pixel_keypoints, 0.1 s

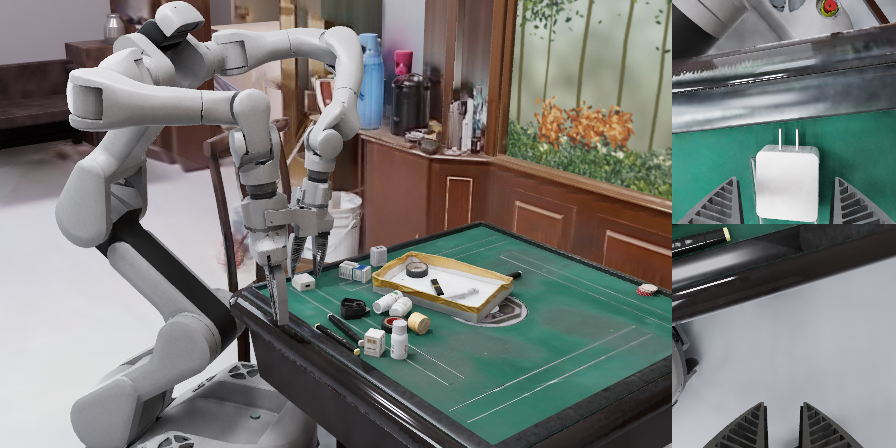R -107 175 1550, 11 96 26, 31 22 -92, 22. L -80 120 2018, -14 95 27, 87 -1 50, 61. Camera 847, 0 -94 -34

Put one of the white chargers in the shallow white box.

R437547500443629502448641498 L474513503483580503451581502
